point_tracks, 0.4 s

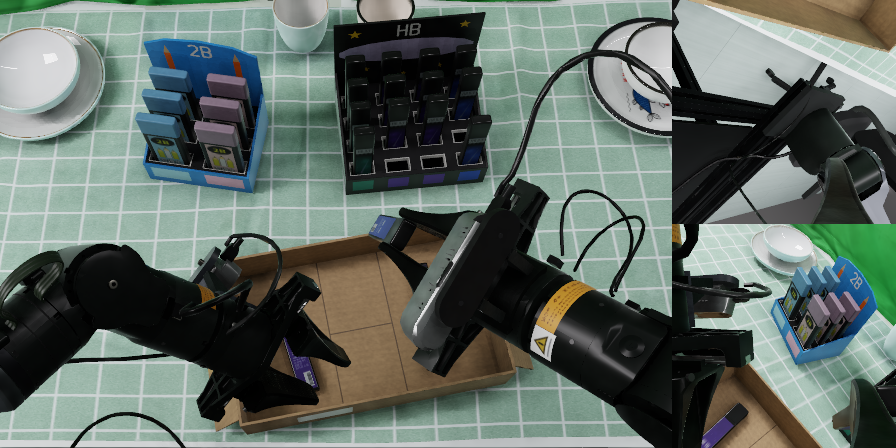R 55 11 563, -64 -37 67, 51 -86 1, 22. L -15 130 656, 71 40 57, 60 -77 -21, 38. Camera 851, -1 -39 -92
0: (540.0, 309.6, 0.482)
1: (394.3, 262.4, 0.562)
2: (422.7, 214.0, 0.563)
10: (207.7, 328.1, 0.587)
11: (338.7, 347.6, 0.650)
12: (299.1, 396.1, 0.662)

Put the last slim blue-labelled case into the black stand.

0: (523.5, 222.0, 0.483)
1: (405.0, 170.4, 0.574)
2: (422.1, 151.1, 0.575)
10: (213.3, 326.8, 0.588)
11: (330.8, 345.0, 0.667)
12: (277.6, 388.2, 0.682)
